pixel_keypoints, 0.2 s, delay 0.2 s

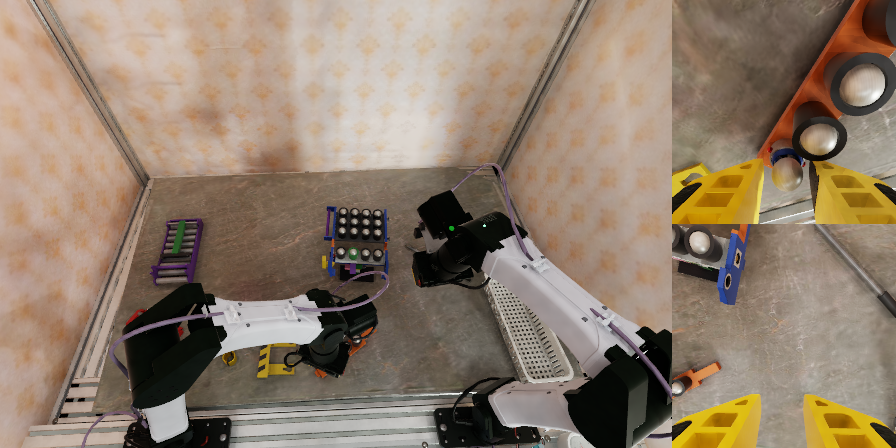R 196 108 753, -7 36 93, 98 -14 13, 24. L -25 303 780, -1 63 78, 92 31 -23, 28. Camera 833, 2 -62 -78

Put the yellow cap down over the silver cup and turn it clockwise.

R613554500584579501602575499 L480662459498705461467685468
